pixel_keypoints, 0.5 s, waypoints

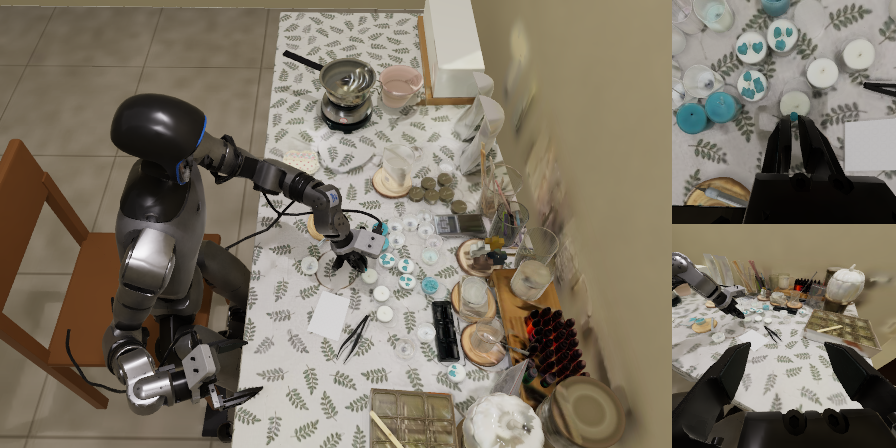R -150 245 926, 89 -17 43, 39 77 -51, 82. L 61 99 1218, 44 63 64, -37 78 -51, 8. Camera 1101, 0 -55 -83

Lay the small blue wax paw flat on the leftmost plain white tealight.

R343742500405671501423755498 L504517498526571500529559497
